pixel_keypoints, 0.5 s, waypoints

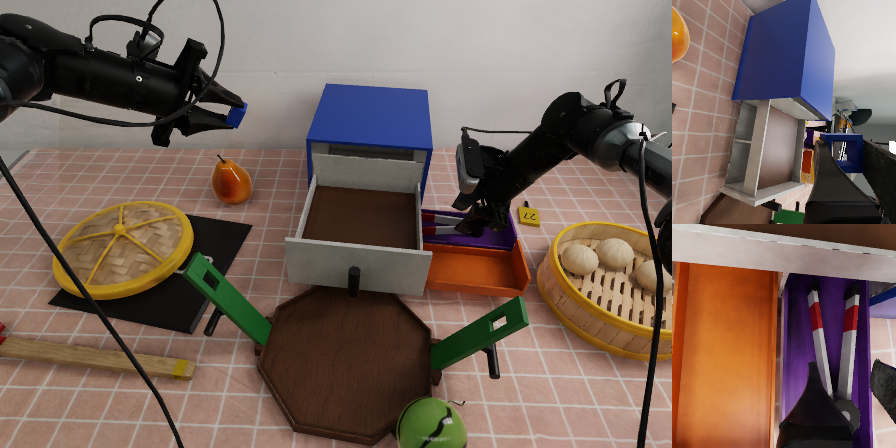R 213 -15 678, -43 53 74, 11 -78 62, 43. L -147 -155 546, 72 5 69, 54 -66 -52, 28. Camera 510, 1 -74 -67

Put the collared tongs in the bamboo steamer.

R672433520622515523620477515 L300293500399312502387349497
